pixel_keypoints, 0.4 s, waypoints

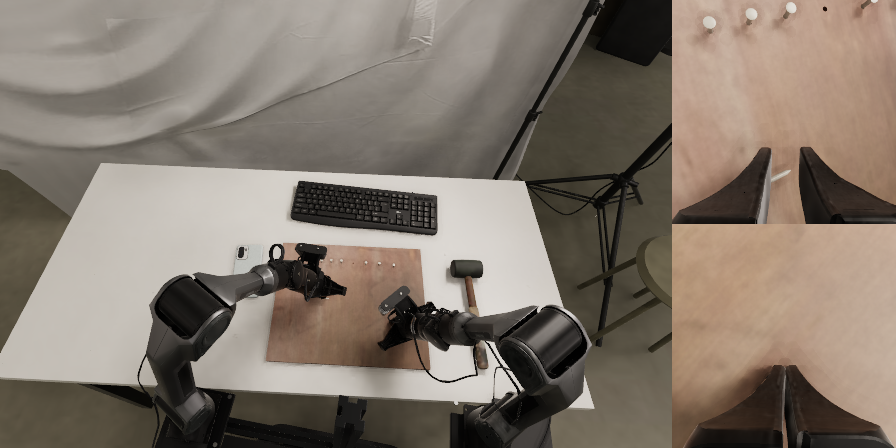R 147 249 950, -28 20 94, 79 -50 34, 0. L -30 164 971, 34 29 90, 91 14 -39, 16. Camera 946, 1 -56 -83

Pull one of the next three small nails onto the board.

R584662503560666502566659502 L477574508504568512489560512
